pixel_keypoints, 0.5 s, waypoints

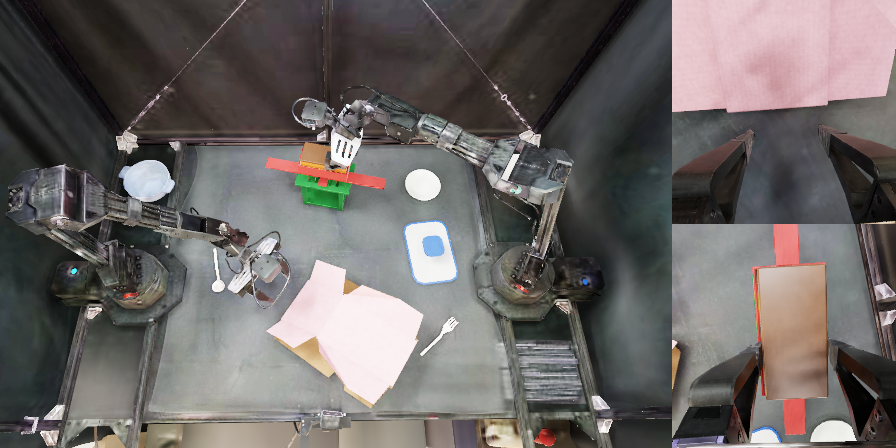R -13 -161 1000, -42 31 85, 21 -88 42, 54. L -137 156 1013, 54 65 53, -55 76 -35, 59. Camera 1033, 1 -42 -91

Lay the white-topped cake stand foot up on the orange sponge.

R518362500490423497499377503 L411552500435614501452579499
